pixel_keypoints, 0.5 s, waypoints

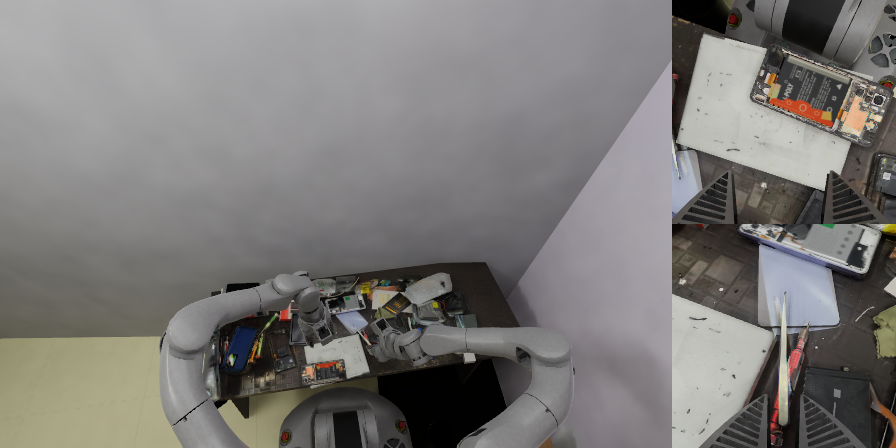R 134 451 1293, -27 32 91, 81 -43 39, 20. L -50 399 1218, 12 65 75, -86 44 -24, 70. Camera 1289, 0 -68 -74

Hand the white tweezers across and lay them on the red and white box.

R549681500534684503538679497 L480648500475679501496661499
